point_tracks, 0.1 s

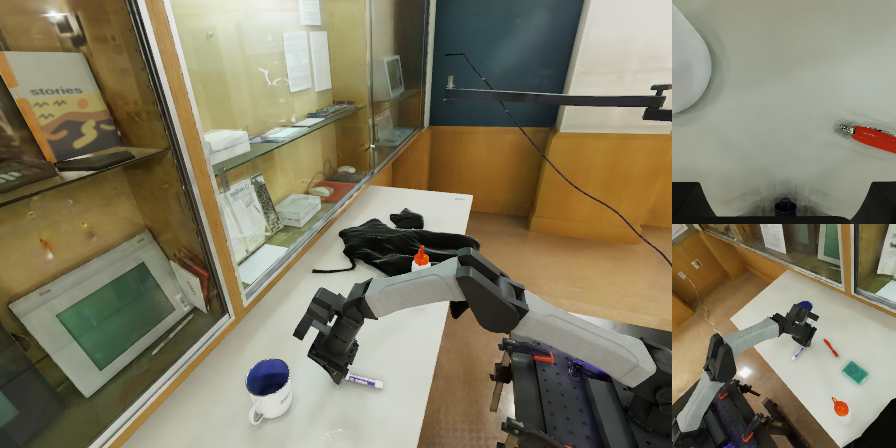R 13 368 802, -32 77 55, 35 -45 82, 40. Camera 707, -7 -89 -46
0: (358.4, 346.1, 0.736)
1: (336.9, 384.0, 0.777)
2: (345.2, 363.8, 0.827)

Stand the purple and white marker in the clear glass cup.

0: (357.0, 345.5, 0.737)
1: (334.9, 383.2, 0.778)
2: (343.0, 363.0, 0.828)
